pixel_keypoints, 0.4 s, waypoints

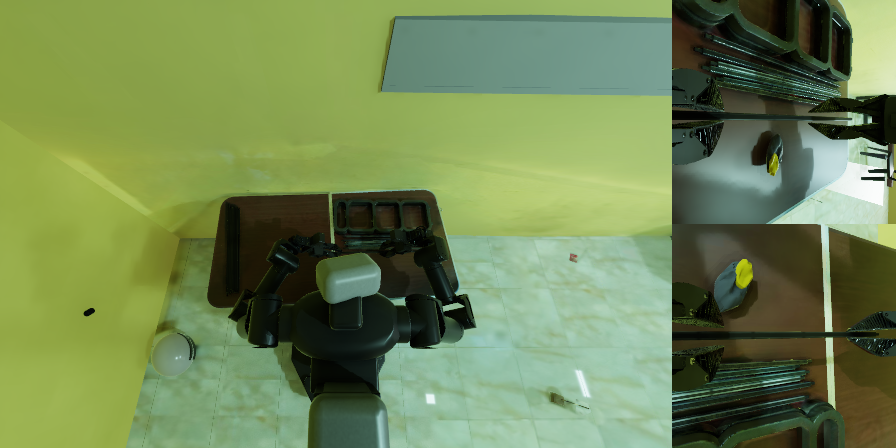R 223 136 1297, -58 34 74, -2 -92 40, 18. L 19 138 1288, 81 21 54, 2 92 -40, 7. Camera 1325, 1 -40 -92

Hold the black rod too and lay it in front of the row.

R564531502545545505546539499 L484536502505544505505540500
